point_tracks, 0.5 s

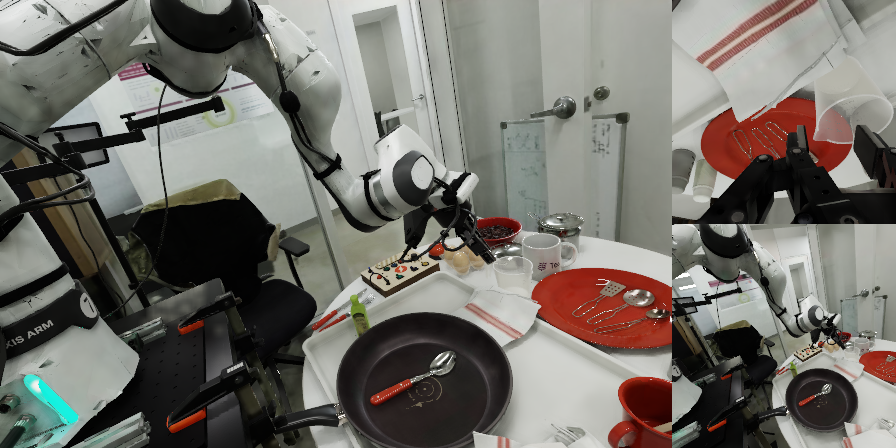R 330 64 722, 66 71 25, 16 -46 87, 40. Camera 548, -27 -90 -34
0: (455.6, 214.0, 0.693)
1: (490.3, 260.9, 0.696)
2: (483.8, 246.2, 0.749)

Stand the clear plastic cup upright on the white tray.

0: (473.7, 227.5, 0.711)
1: (509.1, 272.3, 0.713)
2: (502.4, 256.7, 0.764)
